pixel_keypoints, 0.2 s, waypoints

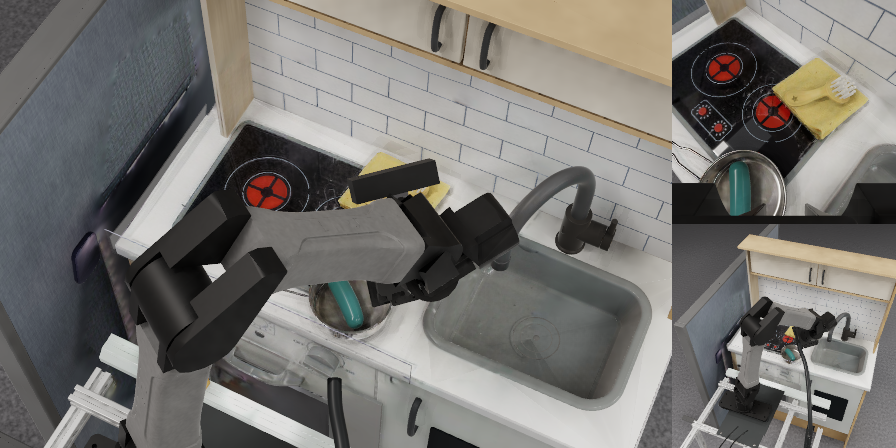R 67 66 1342, -19 -13 97, 96 -24 15, 35. Camera 1234, 0 -53 -85

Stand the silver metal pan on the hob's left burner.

R584617502531596501581577502
